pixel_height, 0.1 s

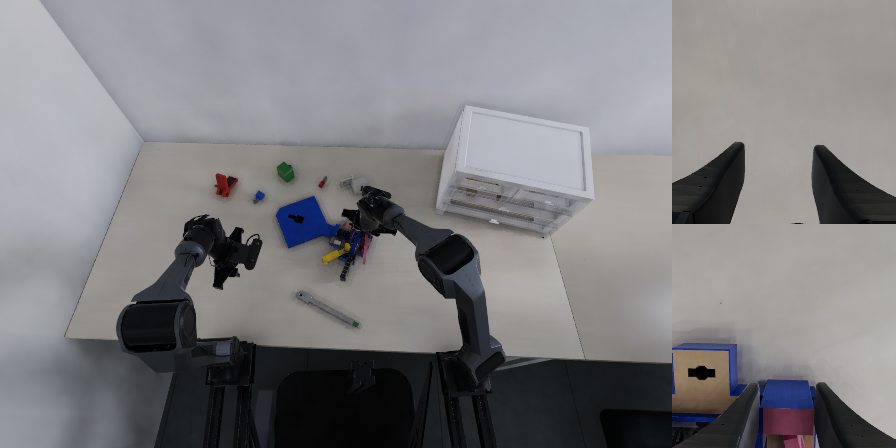R 89 947 471, 3 98 18, 92 4 -38, 29. L -274 887 328, 7 100 1, -21 2 -98, 37. Camera 992, -1 89 46, 100 1 0

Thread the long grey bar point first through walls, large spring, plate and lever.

R368227046499498496484 L238267105500500500501
